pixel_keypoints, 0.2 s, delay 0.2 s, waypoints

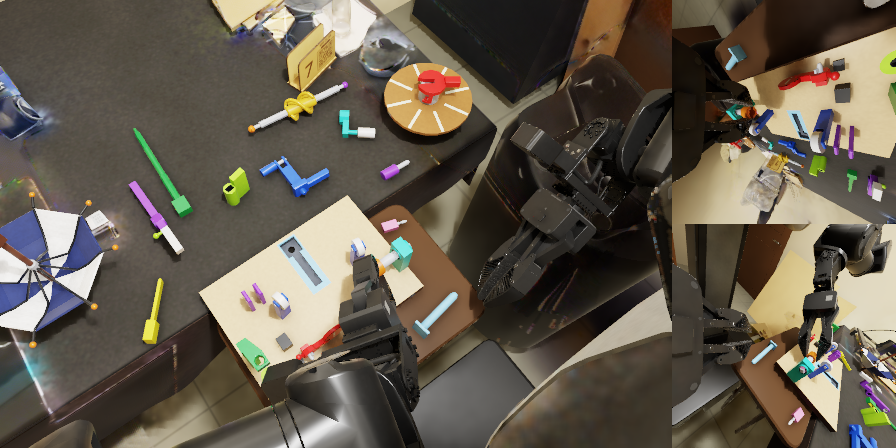R 211 101 757, -61 76 22, -19 -41 89, 15. L 55 65 761, 7 -42 91, -44 -83 -35, 23. Camera 787, 0 -42 -91

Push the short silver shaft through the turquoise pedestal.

R710511499657621497645598502 L545636503542556508547572497
